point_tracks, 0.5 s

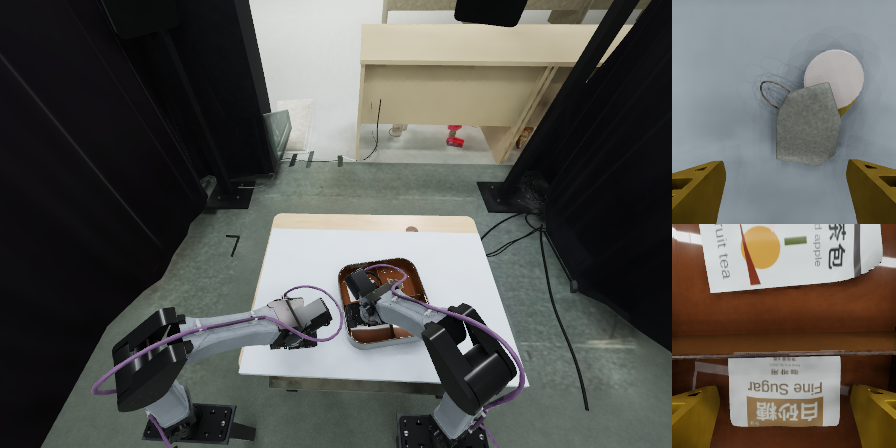R 94 282 863, -1 42 91, 99 -12 7, 74. L -117 322 808, -7 42 90, 99 -5 10, 69. Camera 870, -2 -63 -78
0: (371.9, 310.9, 0.754)
1: (351.7, 318.8, 0.860)
2: (382.0, 314.3, 0.866)
10: (291.9, 333.6, 0.700)
11: (310.5, 335.3, 0.813)
12: (279.1, 338.1, 0.804)

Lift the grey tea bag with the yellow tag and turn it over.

0: (381.0, 295.8, 0.685)
1: (353.5, 306.5, 0.785)
2: (385.5, 302.6, 0.800)
10: (294.6, 335.5, 0.723)
11: (314.8, 336.6, 0.834)
12: (284.5, 339.2, 0.830)
